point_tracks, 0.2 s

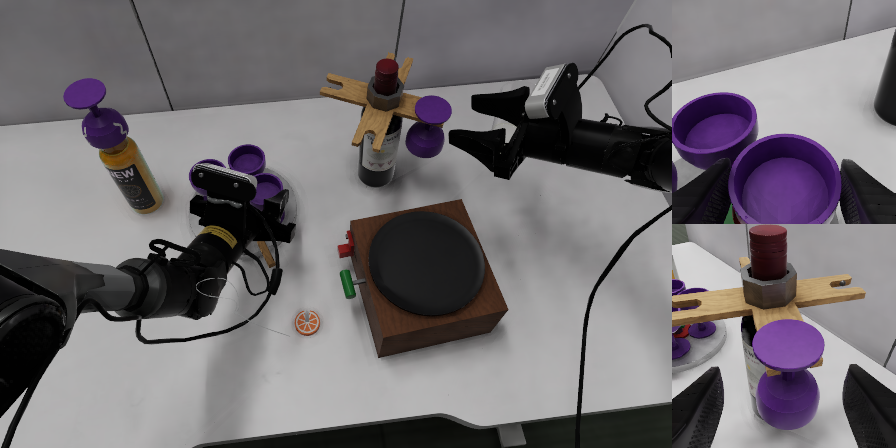R 175 -135 663, -82 -28 50, 52 -74 44, 62. L -106 -46 733, 28 -52 81, 95 27 -16, 55. Camera 694, 0 -51 -86
0: (566.0, 138.9, 0.604)
1: (456.9, 141.5, 0.645)
2: (482.1, 100.9, 0.681)
10: (224.4, 237.1, 0.637)
11: (287.1, 199.0, 0.727)
12: (238.7, 185.3, 0.739)

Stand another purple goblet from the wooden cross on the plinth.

0: (566.0, 139.0, 0.604)
1: (456.8, 141.8, 0.645)
2: (482.2, 100.9, 0.681)
10: (222.4, 236.6, 0.638)
11: (281.8, 197.8, 0.730)
12: (240.2, 185.8, 0.740)
